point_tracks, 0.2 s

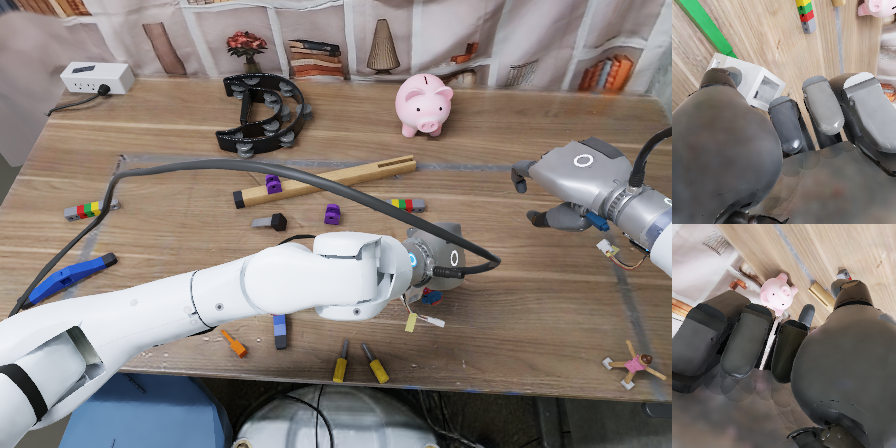R 281 -33 668, 4 21 98, 23 95 -21, 28, tips -37 -146 233, -36 -182 233, -9 -140 134, 11 -142 126, 27 -153 114. L 126 76 724, -23 8 97, 90 -37 24, 31, tips -40 149 227, -40 189 228, -13 148 138, 9 151 137, 24 157 119. Camera 786, 0 -53 -85
0: (565.0, 176.2, 0.551)
1: (523.1, 186.4, 0.673)
2: (533.6, 216.9, 0.663)
3: (-0.037, -0.146, 0.233)
4: (-0.036, -0.182, 0.233)
5: (-0.009, -0.140, 0.134)
6: (0.011, -0.142, 0.126)
7: (0.027, -0.153, 0.114)
10: (451.7, 273.7, 0.608)
11: (429.2, 265.7, 0.730)
12: (401.9, 278.4, 0.718)
13: (-0.040, 0.149, 0.227)
14: (-0.040, 0.189, 0.228)
15: (-0.013, 0.148, 0.138)
16: (0.009, 0.151, 0.137)
17: (0.024, 0.157, 0.119)

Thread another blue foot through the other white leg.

0: (566.3, 173.4, 0.548)
1: (517.5, 183.5, 0.671)
2: (530.3, 219.3, 0.659)
3: (-0.038, -0.145, 0.234)
4: (-0.037, -0.184, 0.234)
10: (448.3, 272.9, 0.598)
11: (420.0, 263.7, 0.717)
12: (408.8, 268.7, 0.713)
